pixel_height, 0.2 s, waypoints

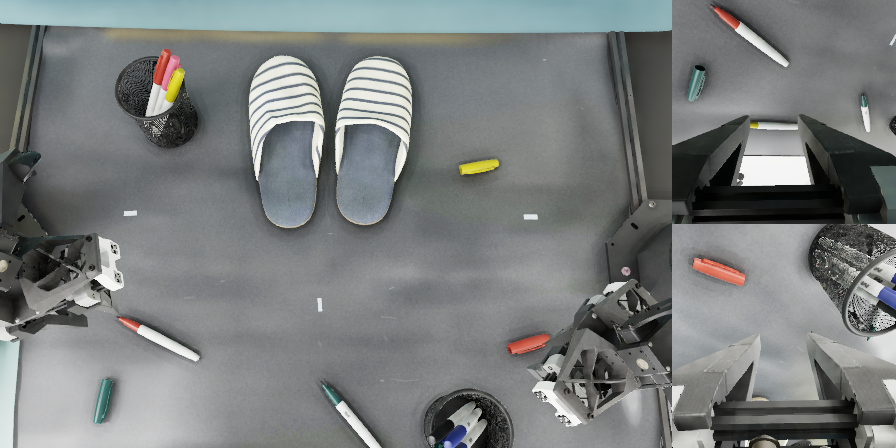R 221 648 40, -29 95 -6, -67 -25 -70, 32. L -253 612 86, 28 95 -12, 92 -23 32, 32. Camera 784, -1 96 28, 100 1 0

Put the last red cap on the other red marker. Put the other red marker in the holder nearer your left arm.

R548351122510482494501 L096312152496485505501
